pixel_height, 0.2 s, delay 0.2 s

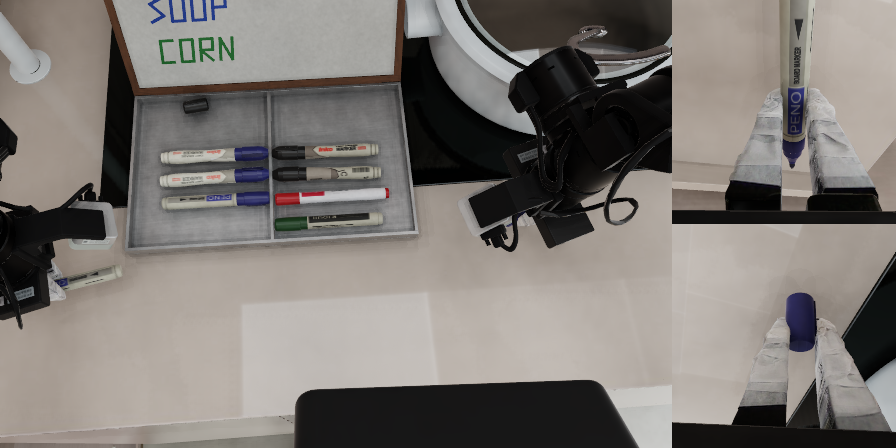R 209 618 243, -11 99 7, -37 -10 92, 17. L -307 615 159, 6 100 -5, 30 -6 -95, 15. Camera 684, 0 94 35, 100 0 0

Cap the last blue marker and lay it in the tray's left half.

R474227072497507522483 L066280073501466504485
